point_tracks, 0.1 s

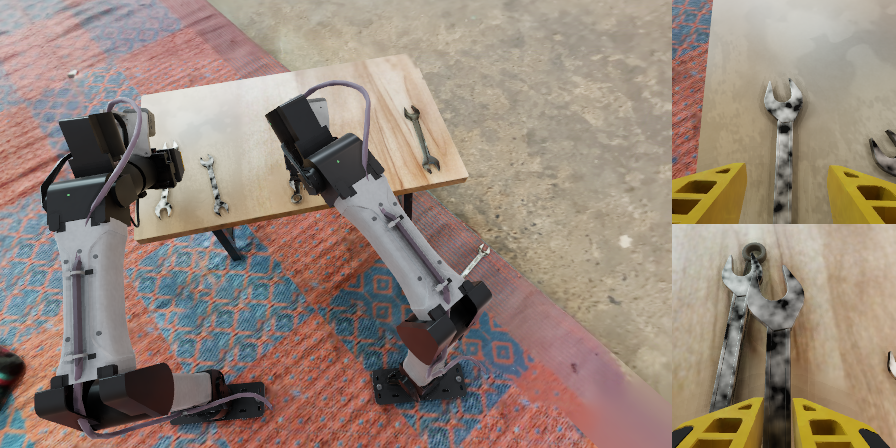R -41 -130 679, -9 -29 95, 99 -13 5, 13. L -332 -118 676, -8 -37 93, 99 -9 5, 40. Camera 876, -2 -46 -89
0: (316.8, 163.6, 0.565)
1: (305.8, 156.2, 0.679)
2: (323.1, 154.0, 0.680)
10: (130.3, 176.8, 0.565)
11: (175.5, 159.9, 0.677)
12: (142.9, 162.6, 0.675)

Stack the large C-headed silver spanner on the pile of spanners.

0: (310.1, 142.8, 0.582)
1: (309.8, 134.6, 0.694)
2: (320.1, 134.9, 0.694)
10: (127.8, 178.2, 0.561)
11: (174.3, 160.3, 0.673)
12: (142.0, 162.7, 0.671)
